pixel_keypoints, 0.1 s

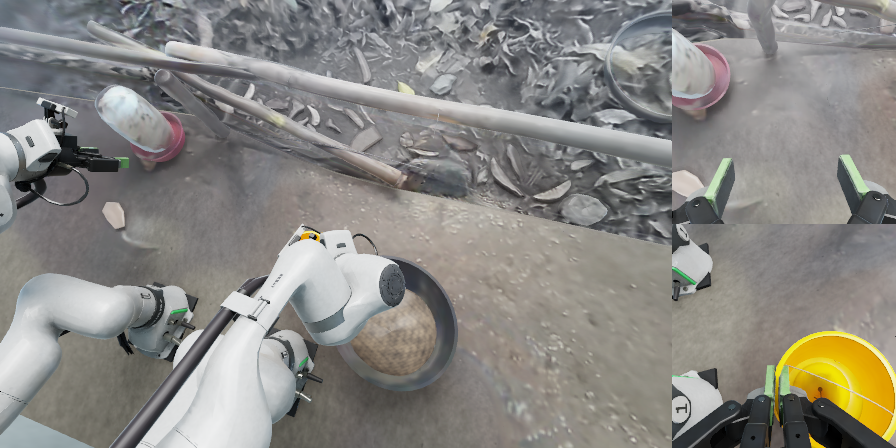R -94 102 830, -55 1 84, 51 -78 35, 7. L -537 -160 813, 30 -19 94, 92 30 -24, 91. Camera 1031, -16 -26 -95

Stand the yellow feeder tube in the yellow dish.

R486574515458570513462561509
